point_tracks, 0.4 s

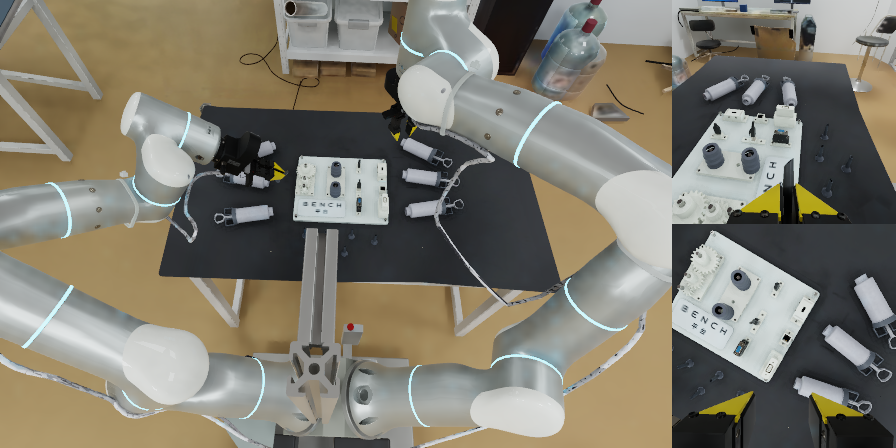R 169 -231 963, -3 50 87, 89 -39 26, 33. L -152 -131 1003, 77 25 58, 7 87 -48, 6. Camera 1034, 3 -49 -87
0: (412.3, 95.7, 0.859)
1: (393.6, 136.5, 0.957)
2: (411.3, 129.6, 0.970)
10: (236.5, 158.4, 0.934)
11: (278.6, 178.6, 0.997)
12: (278.6, 170.5, 1.009)

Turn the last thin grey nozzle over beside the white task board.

0: (388.9, 95.1, 0.843)
1: (372.1, 136.6, 0.941)
2: (390.7, 129.3, 0.955)
10: (246.7, 156.3, 0.959)
11: (291.2, 172.6, 1.001)
12: (291.6, 166.5, 1.011)
